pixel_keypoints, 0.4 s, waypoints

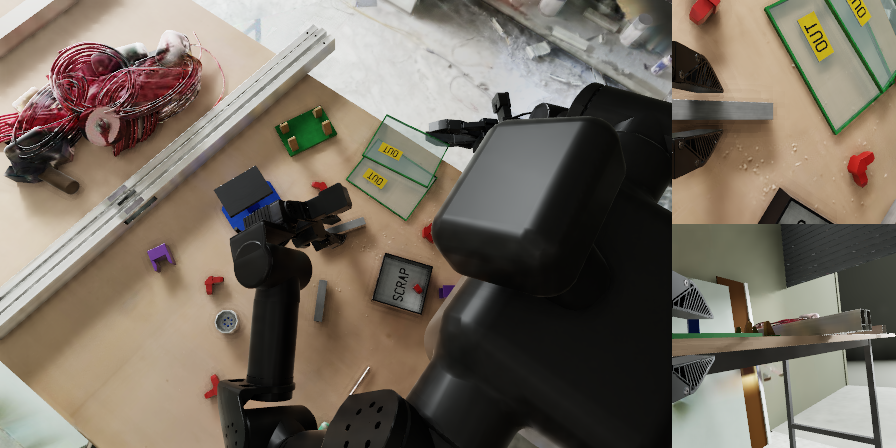R 241 -230 1071, -100 -7 -1, -4 35 94, 34. L 2 13 977, 47 8 88, 32 91 -25, 35. Camera 964, 0 -27 -96

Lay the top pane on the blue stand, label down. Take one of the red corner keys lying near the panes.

R641369500597356503592372496 L473501493505526493496489494
